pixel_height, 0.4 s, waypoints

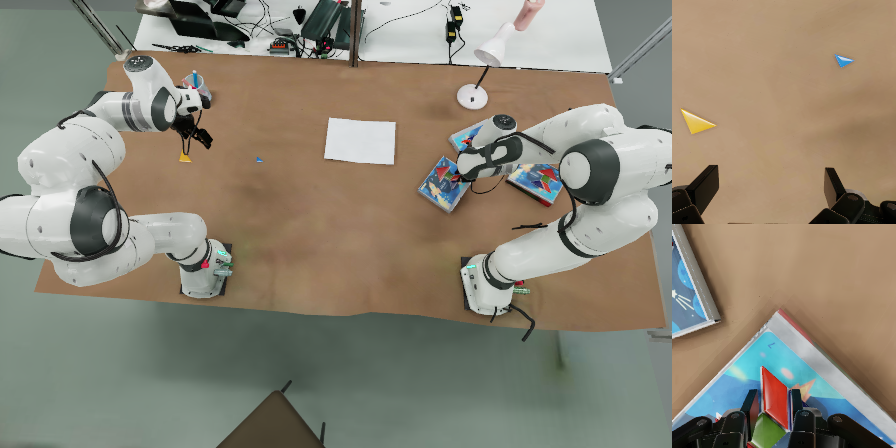R 497 1131 569, 0 100 0, 14 0 -99, 31. L -491 944 607, 0 100 0, 91 0 -42, 88. Camera 1172, 0 95 31, 100 0 0

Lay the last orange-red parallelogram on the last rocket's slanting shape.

R462172071500500500504 L198143228500500500500
